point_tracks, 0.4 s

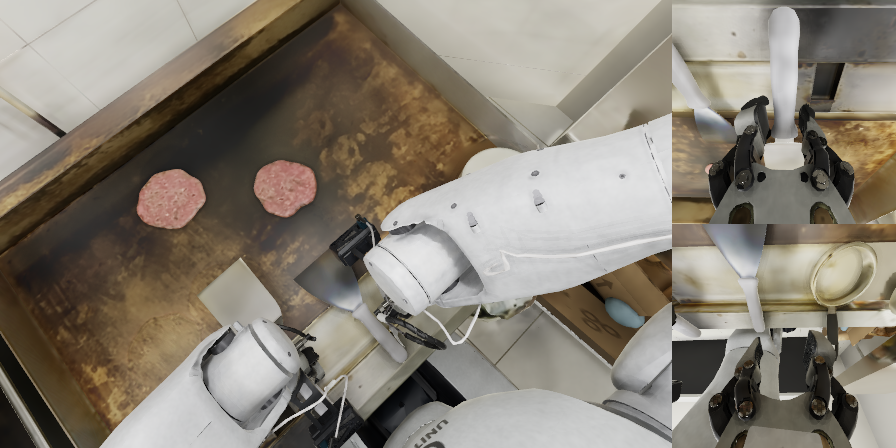R 113 118 613, 9 35 93, 74 -65 17, 59. L -62 252 643, 14 39 91, -74 65 -16, 38. Camera 752, 0 -25 -97
0: (415.2, 282.9, 0.501)
1: (389.9, 315.9, 0.607)
2: (425.5, 281.7, 0.620)
10: (278.1, 374.1, 0.534)
11: (285.0, 389.5, 0.638)
12: (311.4, 364.4, 0.648)

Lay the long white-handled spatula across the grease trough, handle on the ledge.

0: (415.3, 282.9, 0.501)
1: (389.7, 316.1, 0.607)
2: (425.8, 281.5, 0.620)
10: (280.6, 372.0, 0.557)
11: (295.6, 380.5, 0.663)
12: (304.4, 372.1, 0.667)
